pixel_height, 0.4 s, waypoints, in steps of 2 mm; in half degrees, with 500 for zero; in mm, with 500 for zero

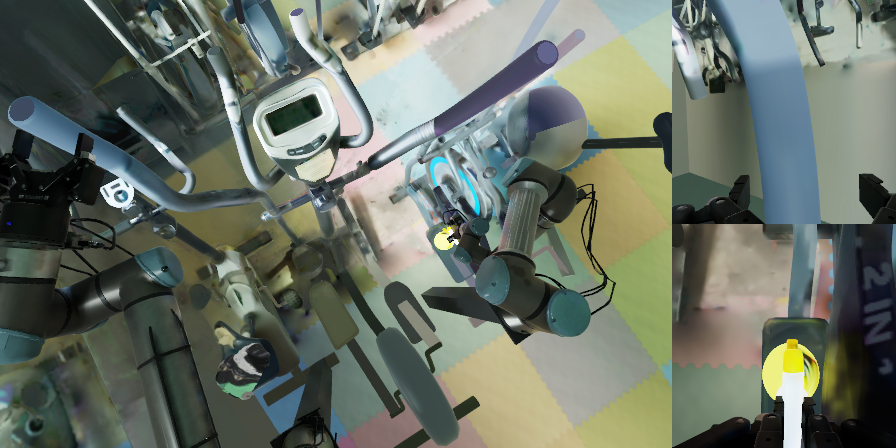R 589 1646 248, 1 100 1, 86 -1 51, 16. L -421 468 227, 6 0 100, -100 0 6, 88. Camera 2074, 0 98 19, 100 0 0

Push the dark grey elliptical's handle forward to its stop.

R454236213500500500540 L052133803500500500500
